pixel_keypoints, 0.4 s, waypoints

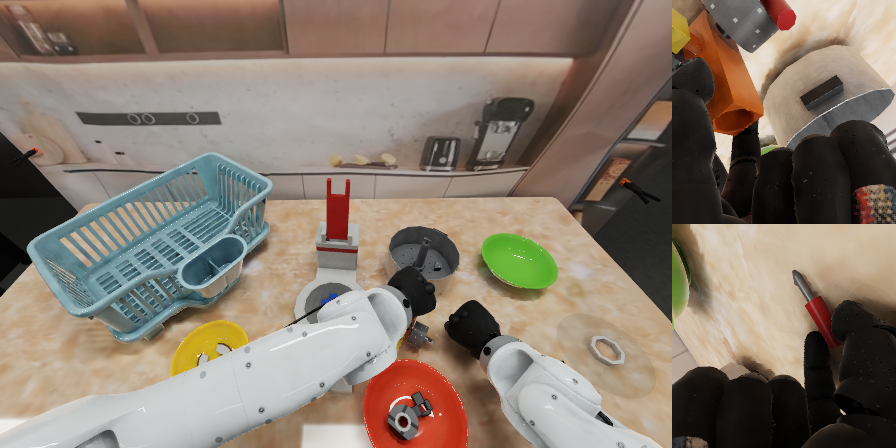R 288 254 608, 24 64 73, 21 70 -68, 21, tips -2 -137 183, -5 -162 183, -10 -141 106, 3 -138 95, 18 -131 88. L 150 187 568, 21 76 61, 54 -61 58, 25, tips -4 135 182, -2 172 178, -14 141 92, 4 140 85, 17 139 82. Camera 615, 0 -70 -71

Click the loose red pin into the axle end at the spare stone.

R639641500629667488634681512t505495496i502505497l500500500 L570582502575631492570647511t500500500i500500500m500500500
